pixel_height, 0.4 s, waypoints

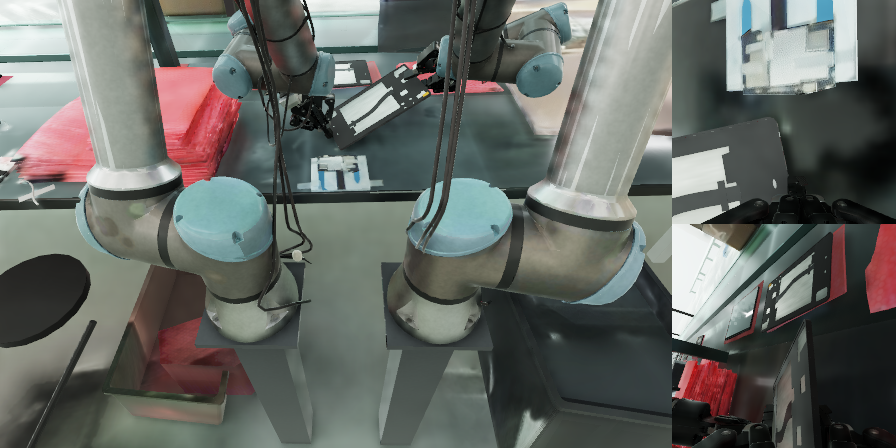R 171 450 871, -81 51 29, 56 81 17, 37. L -32 550 815, 50 87 1, -87 50 -2, 0. Camera 565, -2 74 68, 100 2 0

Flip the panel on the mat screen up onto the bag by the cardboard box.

R404075134497497503499 L328132015
